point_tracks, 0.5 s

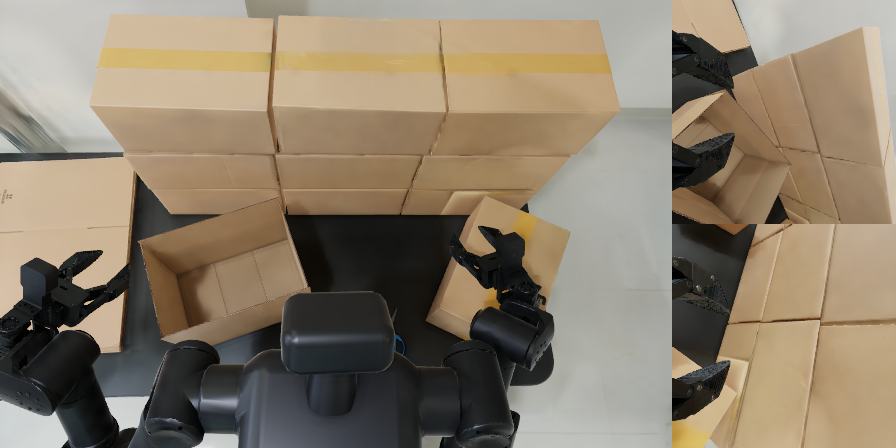R 313 19 1163, -24 -56 79, 95 -28 10, 61. L -453 73 997, 30 -49 82, 91 41 -8, 60. Camera 1444, 2 -35 -94
0: (491.8, 263.2, 1.068)
1: (451.1, 236.8, 1.159)
2: (482.4, 227.3, 1.167)
10: (71.9, 295.1, 0.899)
11: (132.4, 267.7, 0.994)
12: (98.3, 251.4, 1.001)

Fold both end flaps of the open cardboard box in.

0: (481.2, 263.1, 1.077)
1: (449.8, 234.7, 1.169)
2: (457.2, 231.4, 1.171)
10: (72.1, 295.4, 0.907)
11: (120.3, 264.0, 1.006)
12: (112.0, 259.5, 1.008)
